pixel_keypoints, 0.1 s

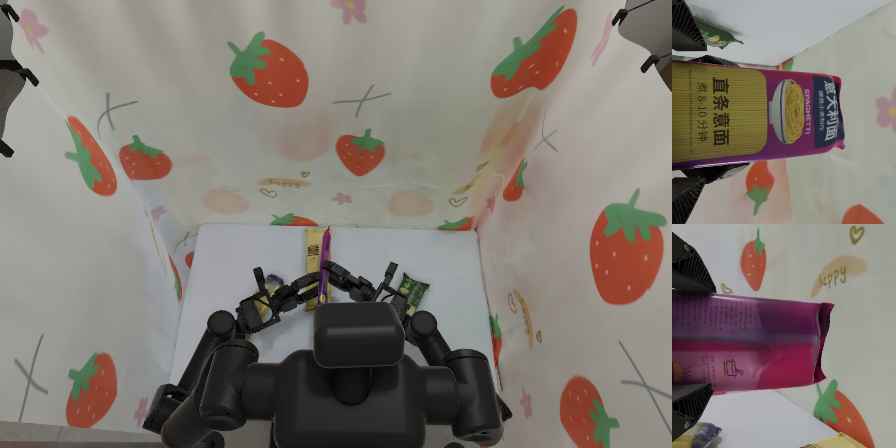R -37 140 1238, -85 -47 26, 0 48 88, 77. L -32 169 1221, 89 -41 22, -1 -48 -88, 104. Camera 1333, 1 -48 -88

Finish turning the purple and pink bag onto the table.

R521597499488559505488574494 L456609499492574515492589485
